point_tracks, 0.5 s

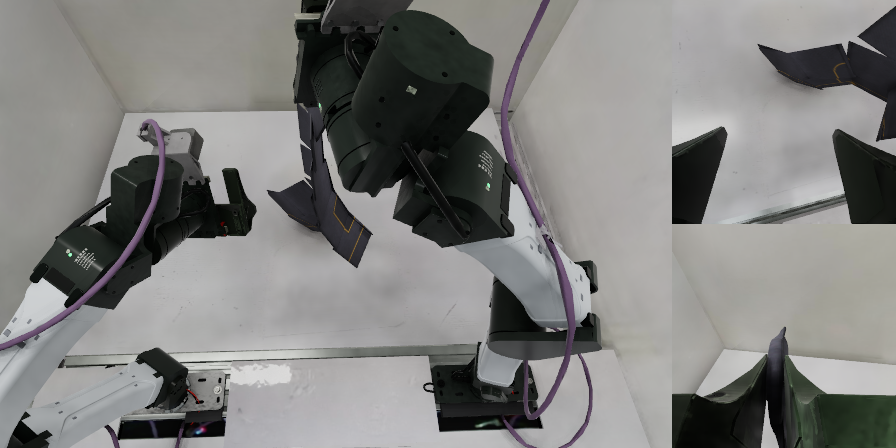R -24 -196 397, -26 -90 36, 95 -16 28, 11. L -184 -30 647, 24 -45 86, 96 0 -27, 86. Camera 856, 1 -50 -87
0: (343.4, 126.2, 0.354)
1: (297.4, 31.5, 0.393)
2: (327.1, 30.8, 0.401)
10: (183.9, 241.7, 0.544)
11: (254.4, 205.5, 0.633)
12: (197.7, 206.5, 0.662)

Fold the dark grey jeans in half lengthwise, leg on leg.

0: (343.4, 126.0, 0.353)
1: (302.9, 31.4, 0.394)
2: (321.8, 30.9, 0.400)
10: (183.8, 241.6, 0.544)
11: (254.4, 205.4, 0.633)
12: (197.6, 206.3, 0.661)
